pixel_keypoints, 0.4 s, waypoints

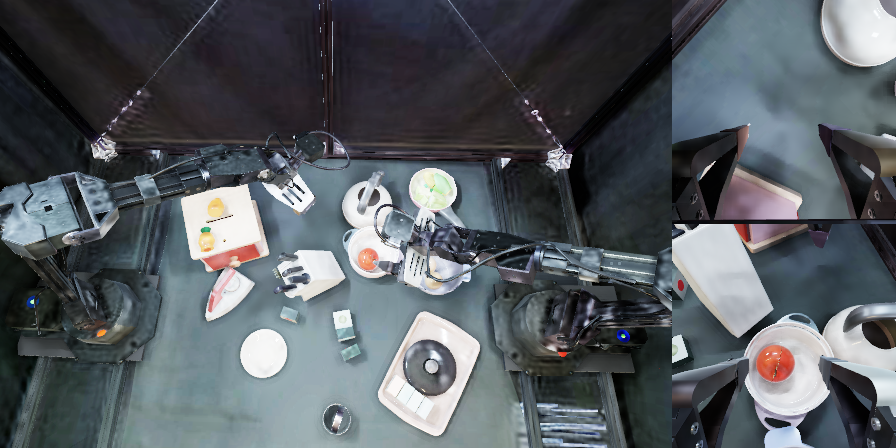R 96 48 846, -64 4 77, 29 -91 29, 60. L -91 -63 922, 22 19 96, 71 65 -29, 60. Camera 922, 0 -38 -93

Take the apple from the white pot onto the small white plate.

R587518504542560504544504504 L421452437457492444433456446
